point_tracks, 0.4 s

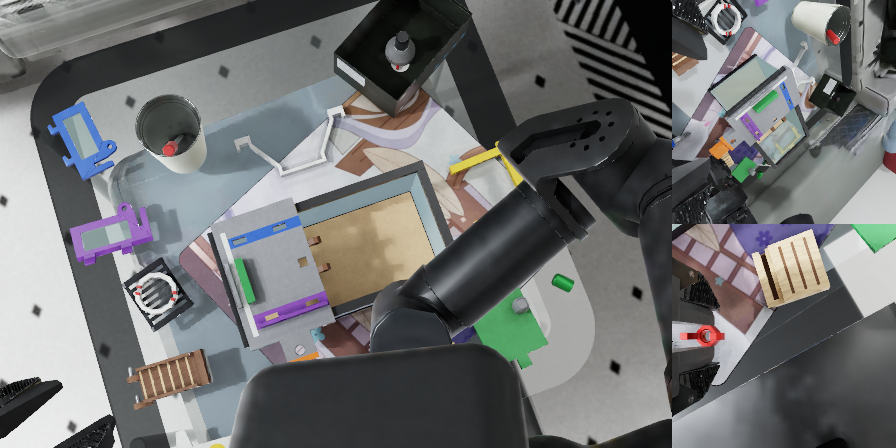R 51 241 1096, -1 21 98, -18 96 -21, 19. L -259 182 890, 63 -46 63, 78 28 -57, 82. Camera 1174, 0 -21 -98
0: (380.9, 407.6, 0.979)
1: (377.5, 392.7, 1.100)
2: (372.4, 422.4, 1.092)
10: (-7.1, 467.3, 0.814)
11: (123.1, 414.7, 0.861)
12: (64.2, 376.7, 0.919)

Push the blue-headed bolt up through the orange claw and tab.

0: (398.6, 394.5, 0.965)
1: (386.5, 390.2, 1.083)
2: (379.6, 404.2, 1.078)
10: (-7.0, 467.3, 0.814)
11: (123.1, 414.7, 0.861)
12: (64.2, 376.7, 0.919)
